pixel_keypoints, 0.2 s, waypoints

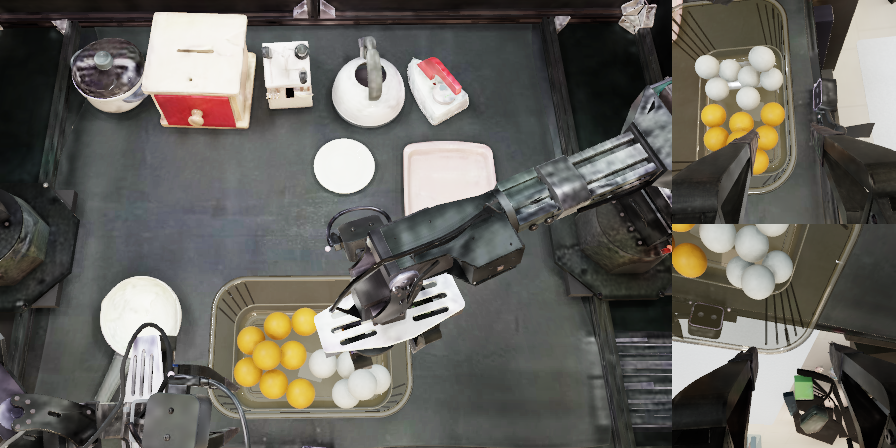R 62 147 670, 5 52 85, 95 -28 11, 48. L -114 197 618, 69 17 70, 3 96 -26, 35. Camera 867, 1 -35 -93

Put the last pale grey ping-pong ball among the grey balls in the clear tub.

R556628500523704500583675500 L283789490391826488393736491
